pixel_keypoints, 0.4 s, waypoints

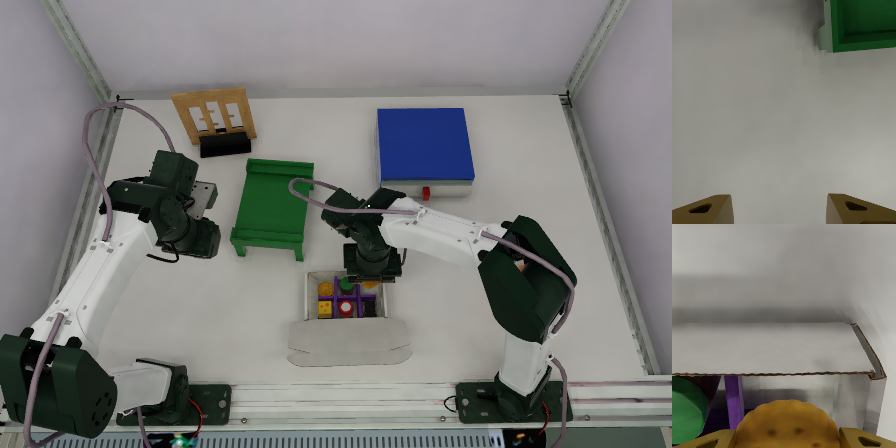R 65 105 973, 1 49 87, 100 -2 0, 31. L -246 36 904, 5 26 96, 99 14 -9, 30. Camera 954, -1 -50 -87

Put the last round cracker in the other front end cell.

R537541504521582504545581504 L340505500378533500350527500
